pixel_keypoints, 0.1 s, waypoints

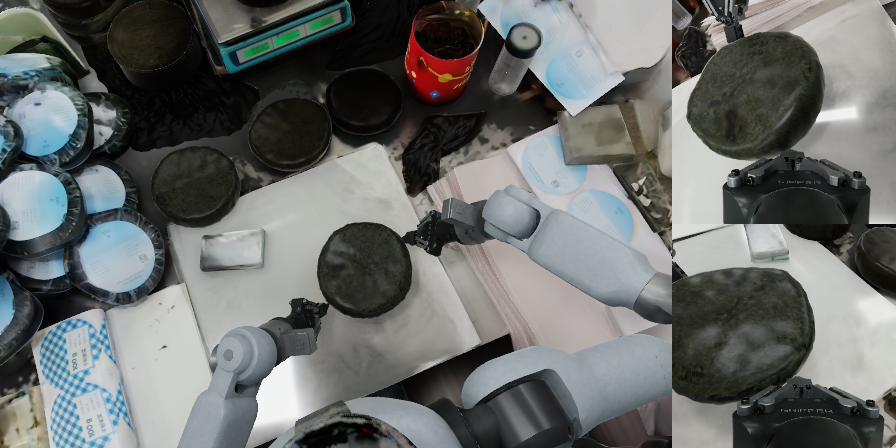R 142 36 1257, -57 17 81, 17 -94 31, 0. L -18 169 1218, 44 -19 88, 21 97 10, 0. Camera 1277, 0 -32 -95

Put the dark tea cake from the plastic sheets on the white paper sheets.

R604514499563533498565520499 L464648497492625498491611497
